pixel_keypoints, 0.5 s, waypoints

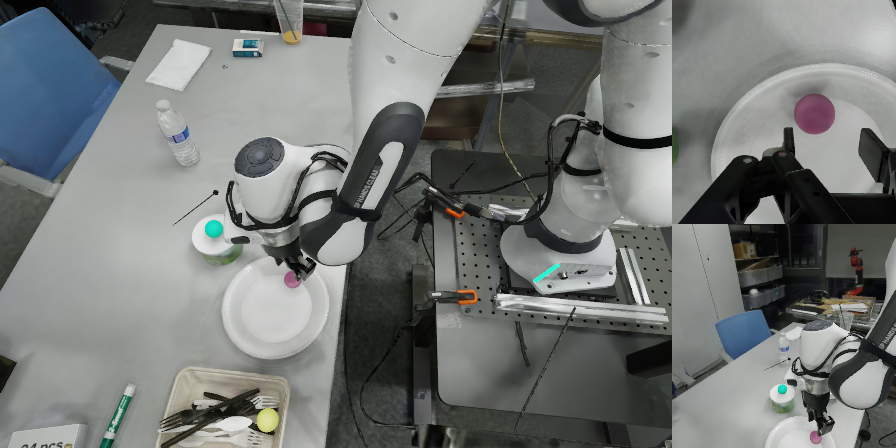R -96 91 810, 2 53 85, 77 53 -35, 52. Camera 776, 0 -51 -86

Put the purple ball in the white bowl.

R451545570445566562471596564
